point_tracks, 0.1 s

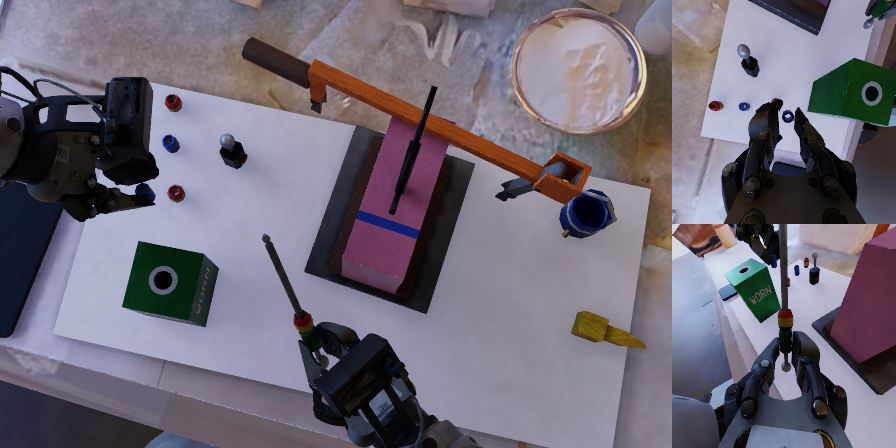R -24 118 783, -68 -60 43, 73 -61 31, 17. L -199 -34 797, 63 24 74, 3 94 -33, 15. Camera 864, 0 -20 -98
0: (397.2, 426.0, 0.732)
1: (298.6, 353.2, 0.778)
2: (325.6, 329.4, 0.789)
10: (33.6, 155.0, 0.708)
11: (140.4, 207.1, 0.791)
12: (142.1, 174.9, 0.803)

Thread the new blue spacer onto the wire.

0: (397.1, 426.2, 0.732)
1: (304.6, 347.9, 0.780)
2: (319.4, 334.9, 0.786)
10: (60.9, 146.2, 0.663)
11: (173.5, 198.8, 0.744)
12: (174.2, 180.1, 0.752)
